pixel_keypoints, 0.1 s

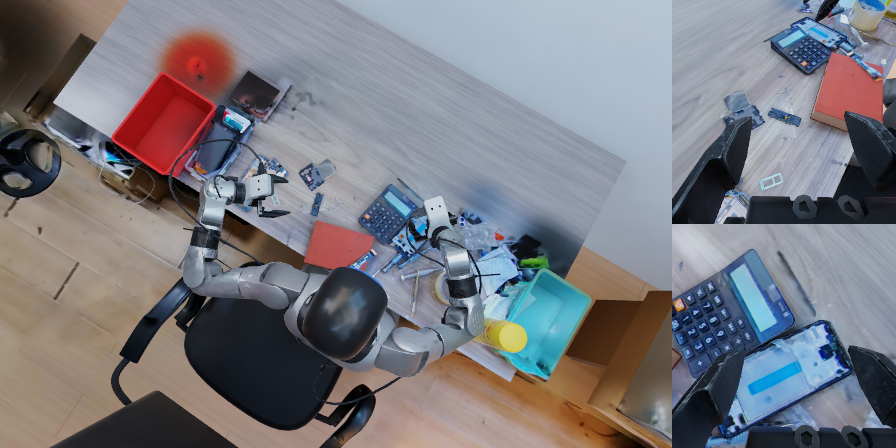R 234 -17 1171, -20 -41 89, 95 -31 7, 82. L -125 -66 1095, 86 5 51, 7 98 -21, 73. Camera 1218, 0 -15 -99

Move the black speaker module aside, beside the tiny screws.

R612509494573499497606472497 L406441500449483507453434505
